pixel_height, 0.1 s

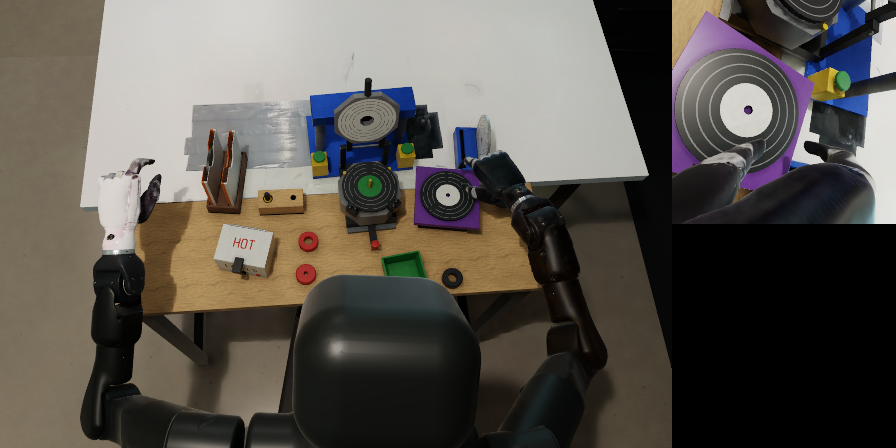R 281 1077 575, -50 79 35, -24 -51 82, 31, tips -19 82 182, -20 131 191, -27 87 128, -44 92 126, -64 97 121. L -328 941 514, 40 43 81, -23 -81 54, 24, tips -2 104 163, -4 152 168, 13 111 115, 30 104 112, 46 110 111. Camera 1180, 1 92 40, 100 -1 0

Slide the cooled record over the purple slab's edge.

R447179093507488493507t500501500i500499500 L155170238500500500506t500501500i500499500
